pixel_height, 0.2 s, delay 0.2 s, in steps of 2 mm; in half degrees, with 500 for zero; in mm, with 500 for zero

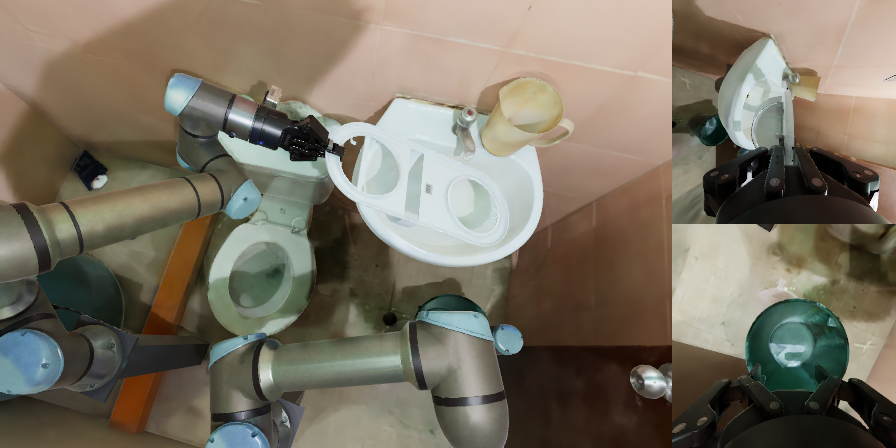R 437 1305 4, -2 100 -1, -17 0 99, 87. L 2 666 365, 93 33 -19, 35 -93 7, 11. Camera 1660, 0 95 31, 100 0 0

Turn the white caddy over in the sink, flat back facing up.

R466341178500500500501 L349154475504499489489
